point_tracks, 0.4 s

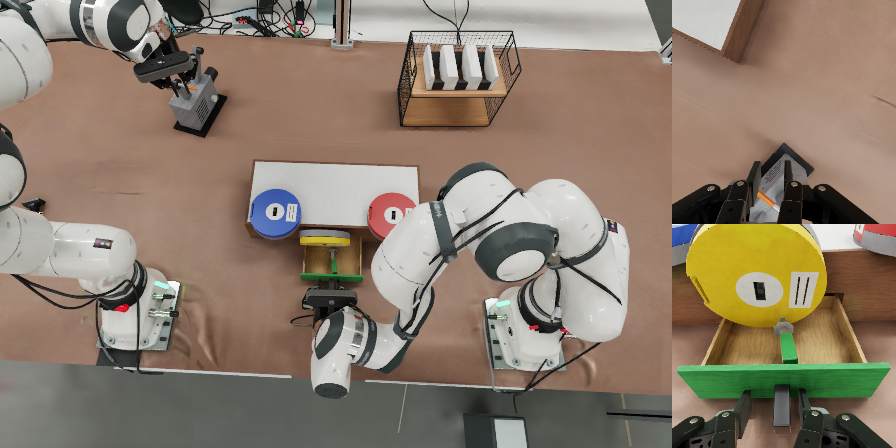R -20 168 1122, 0 -50 86, 100 3 2, 48. L -402 -349 1042, -1 40 91, -92 36 -17, 26. Camera 1116, 1 -40 -92
0: (328.4, 314.1, 1.018)
1: (316.8, 283.8, 1.121)
2: (341.0, 284.5, 1.123)
10: (163.6, 53.1, 0.932)
11: (172.6, 92.5, 1.038)
12: (190.0, 87.2, 1.046)

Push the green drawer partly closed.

0: (329.0, 310.0, 1.018)
1: (317.5, 280.0, 1.121)
2: (341.4, 280.7, 1.122)
10: (163.6, 53.2, 0.932)
11: (172.7, 92.5, 1.038)
12: (189.9, 87.2, 1.046)
